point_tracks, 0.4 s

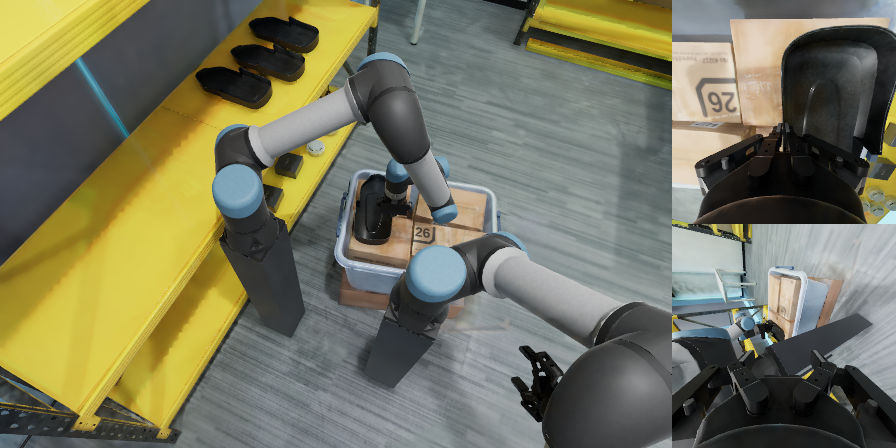R 415 317 899, -24 -40 88, -1 91 41, 85. L 211 -42 1476, 6 45 89, -98 -12 13, 4. Camera 1076, 0 -50 -87
0: (559.2, 407.8, 0.793)
1: (524.7, 346.5, 0.877)
2: (515.3, 382.1, 0.920)
10: (395.1, 196.1, 1.370)
11: (389.6, 212.3, 1.478)
12: (396.2, 213.1, 1.475)

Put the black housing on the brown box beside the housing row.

0: (559.2, 407.7, 0.793)
1: (524.7, 346.4, 0.877)
2: (515.3, 382.0, 0.920)
10: (396.2, 192.6, 1.353)
11: (391.1, 209.3, 1.461)
12: (396.7, 209.9, 1.458)
